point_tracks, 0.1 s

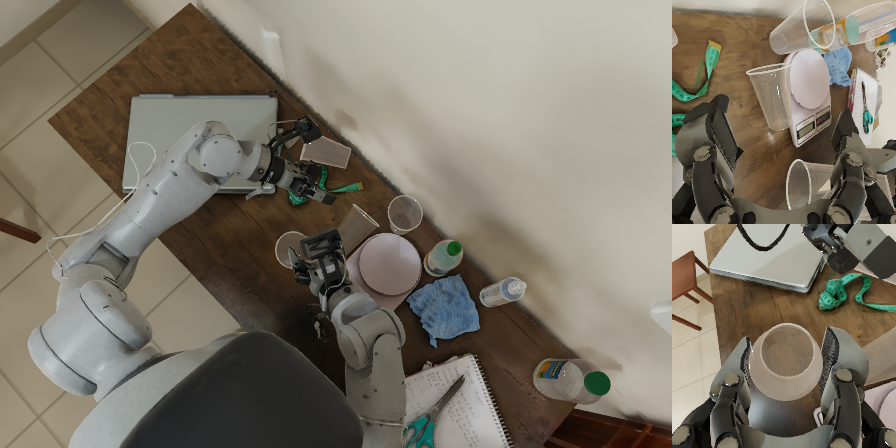R -62 43 1077, -51 -63 59, 86 -35 37, 59. L -26 -73 1136, 79 27 55, 37 50 -78, 84. Camera 1251, 0 -24 -97
0: (335.3, 287.8, 1.006)
1: (286.9, 253.2, 1.063)
2: (322.1, 238.7, 1.092)
10: (274.8, 170.4, 1.070)
11: (332.7, 200.7, 1.095)
12: (315.2, 178.5, 1.176)

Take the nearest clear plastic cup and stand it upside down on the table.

0: (316.9, 281.9, 1.006)
1: (276.9, 250.7, 1.080)
2: (303.6, 238.3, 1.096)
10: (283.3, 174.7, 1.079)
11: (336.9, 207.6, 1.118)
12: (317.1, 183.0, 1.193)
